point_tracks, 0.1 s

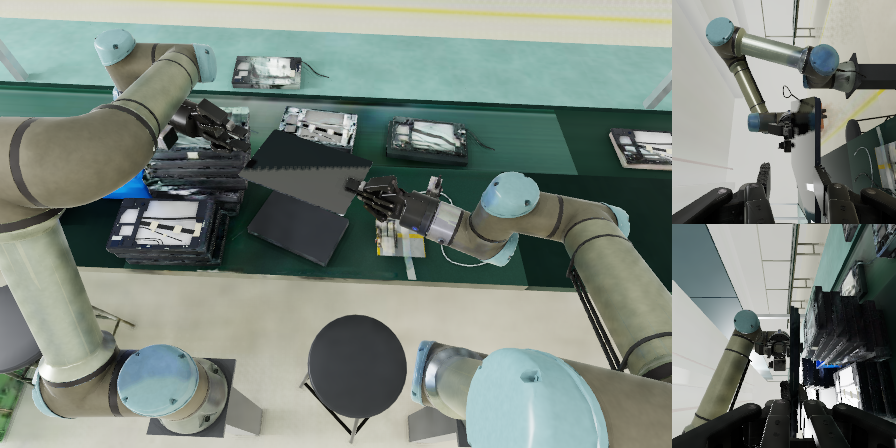R 34 -75 781, -90 -38 22, -2 53 85, 8. L -200 -180 821, 90 39 -21, -2 52 85, 40. Camera 927, 2 -52 -85
0: (408.1, 208.9, 0.755)
1: (353.1, 182.9, 0.769)
2: (352.4, 191.2, 0.793)
10: (196.4, 121.3, 0.846)
11: (244.9, 149.4, 0.846)
12: (239.8, 129.7, 0.795)

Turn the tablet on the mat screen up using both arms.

0: (397.1, 219.9, 0.808)
1: (345.6, 197.7, 0.830)
2: (345.6, 203.2, 0.847)
10: (186.1, 117.4, 0.854)
11: (234.2, 145.3, 0.854)
12: (228.4, 125.3, 0.803)
